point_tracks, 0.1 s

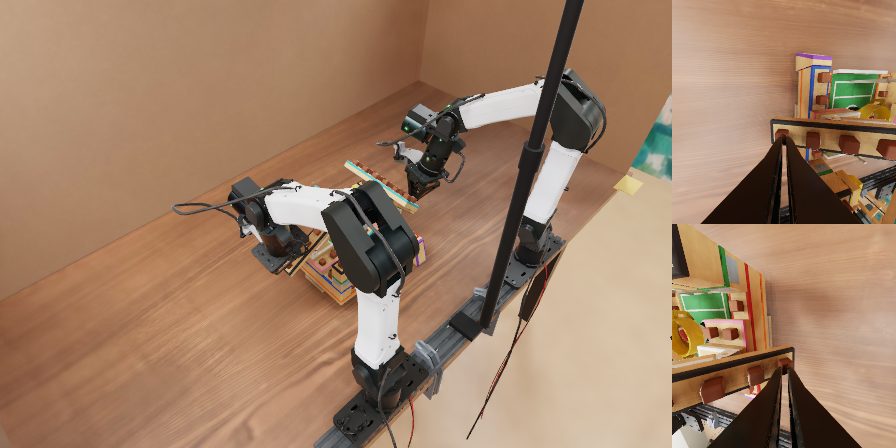R 194 -66 1216, -30 72 62, 72 -25 64, 7. L -104 78 1045, 7 44 89, 71 -65 27, 5. Camera 912, 0 -71 -70
0: (434.3, 158.9, 1.141)
1: (410.2, 198.9, 1.207)
2: (417.0, 196.5, 1.225)
10: (277.2, 237.3, 0.938)
11: (291.6, 256.7, 1.048)
12: (282.9, 264.6, 1.042)

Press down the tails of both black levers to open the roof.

0: (436.3, 160.9, 1.154)
1: (409.2, 200.2, 1.212)
2: (415.3, 198.7, 1.230)
10: (273.4, 246.9, 0.953)
11: (292.6, 261.8, 1.065)
12: (284.2, 270.2, 1.060)
